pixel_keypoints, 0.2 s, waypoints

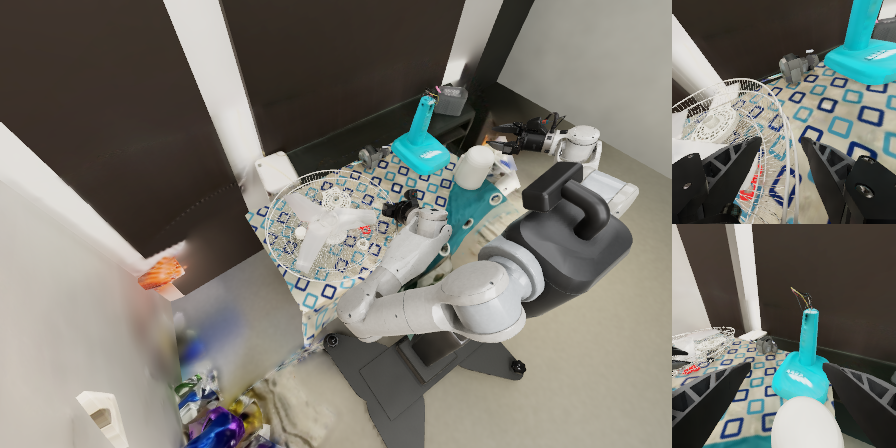R 548 -304 1079, -84 -26 48, 50 -72 48, 82. L 195 -65 1093, -27 -31 91, 96 -4 27, 47. Camera 996, 0 -54 -84

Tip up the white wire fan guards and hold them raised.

L570490507561475505546476508
